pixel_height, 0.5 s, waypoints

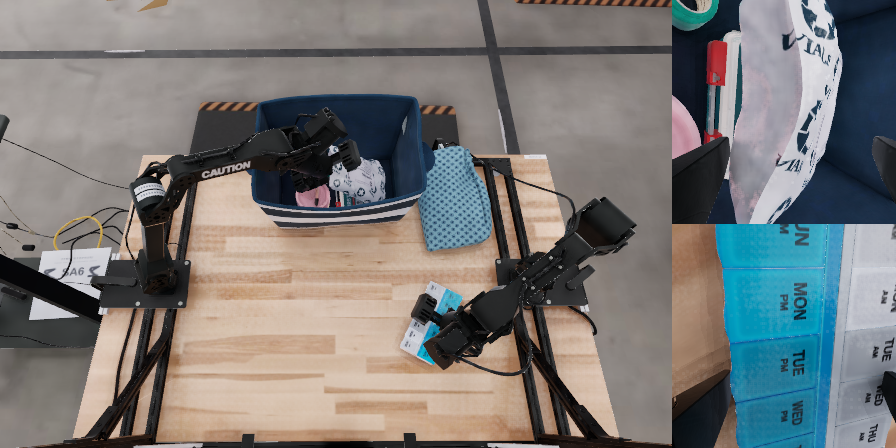R 232 990 191, -27 95 14, -83 -31 46, 79. L 6 851 536, 52 80 29, 82 -56 10, 74. Camera 1024, -1 91 42, 100 1 0

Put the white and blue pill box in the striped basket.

R430324030500500500501 L340173173500500500501
